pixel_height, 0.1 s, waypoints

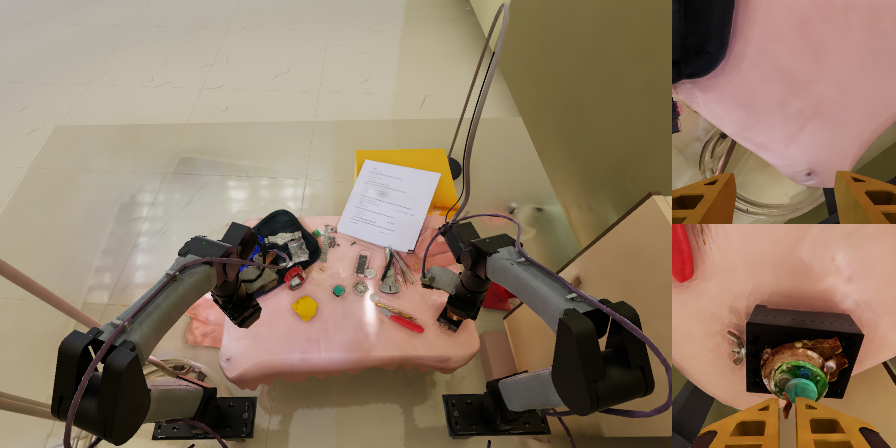R 274 827 328, 1 100 -5, 52 3 86, 3. L -222 792 314, 0 100 0, 72 0 -70, 45. Camera 894, -1 82 57, 100 1 0

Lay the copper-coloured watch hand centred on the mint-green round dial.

R461305076504499501497 L242310101501500500501
